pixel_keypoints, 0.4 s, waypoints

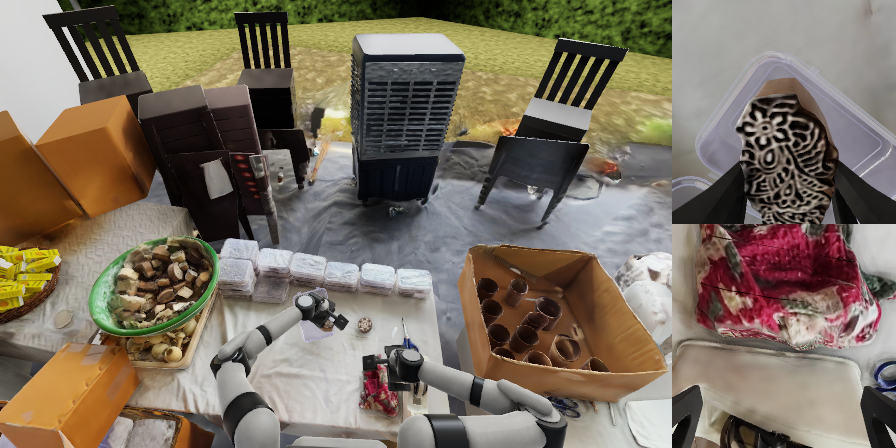R 188 486 1041, -1 70 71, 1 -71 70, 89. L -53 376 1243, 2 69 73, -56 61 -56, 43. Camera 1226, -1 -69 -73

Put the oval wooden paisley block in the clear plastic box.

R564701501 L484623505482654507489638502
